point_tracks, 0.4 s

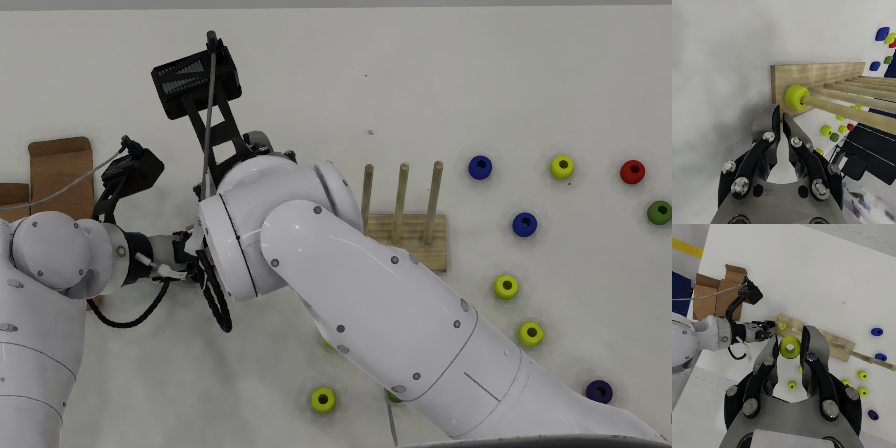R -91 -53 877, -22 -23 95, 93 -35 13, 28. L -147 38 1089, 62 1 78, 77 -22 -60, 0. Camera 1052, 0 -35 -94
0: (257.0, 193.9, 0.764)
1: (215.7, 177.3, 0.874)
2: (263.3, 159.8, 0.880)
10: (129.5, 257.8, 0.994)
11: (216.6, 254.7, 1.082)
12: (204.9, 258.0, 1.095)

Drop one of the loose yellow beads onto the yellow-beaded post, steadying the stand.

0: (227.8, 170.6, 0.772)
1: (196.3, 155.0, 0.883)
2: (231.5, 142.1, 0.888)
10: (129.8, 259.2, 0.996)
11: (216.7, 256.1, 1.084)
12: (205.0, 259.4, 1.096)
